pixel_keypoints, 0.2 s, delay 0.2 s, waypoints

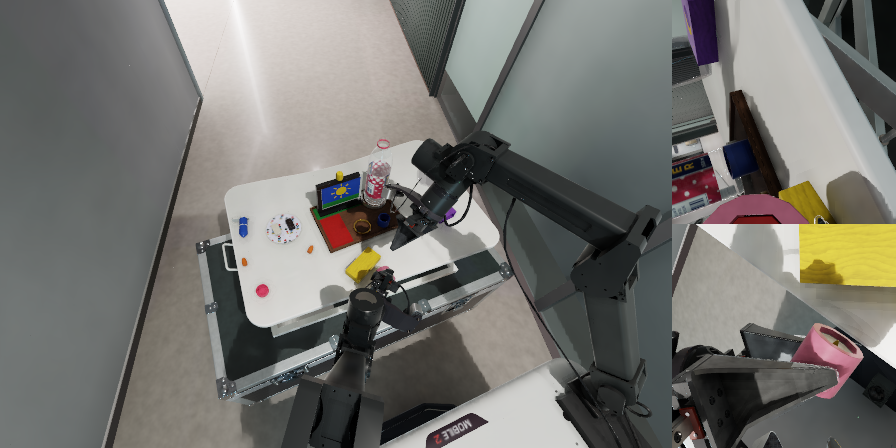R 140 43 635, -51 73 44, 56 -10 82, 52. L 119 129 706, 42 -44 79, -27 77 58, 38. Camera 709, 0 -56 -83

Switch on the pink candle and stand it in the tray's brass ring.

R601466502558535500571526507 L534639482547580458552574485
